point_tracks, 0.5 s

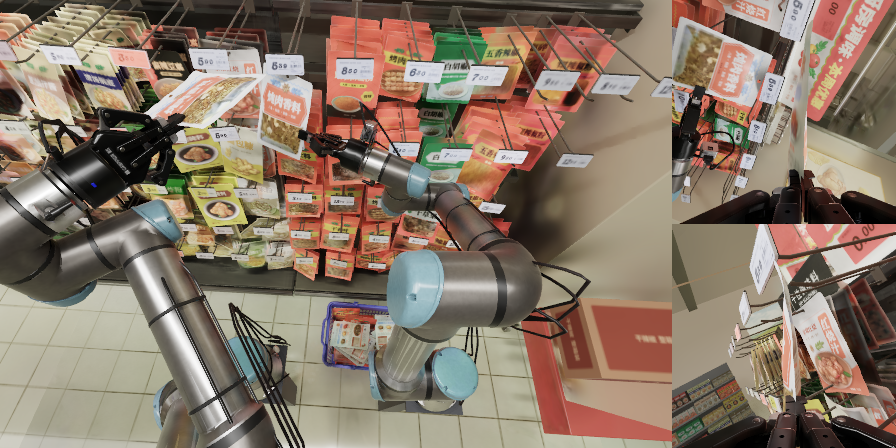R -80 -221 810, -90 -40 16, 34 -42 84, 2. L -241 -155 497, 64 -65 41, -27 -69 -67, 4. Camera 1941, 2 -53 -85
0: (347.7, 152.8, 0.791)
1: (302.0, 135.9, 0.801)
2: (305.6, 134.2, 0.819)
10: (104.2, 167.7, 0.447)
11: (173.2, 115.2, 0.489)
12: (182.6, 129.4, 0.505)

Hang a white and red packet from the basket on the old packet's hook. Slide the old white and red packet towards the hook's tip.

0: (348.3, 149.4, 0.796)
1: (302.9, 133.0, 0.807)
2: (306.3, 131.6, 0.825)
10: (104.3, 167.7, 0.447)
11: (174.1, 116.4, 0.490)
12: (181.9, 128.3, 0.503)
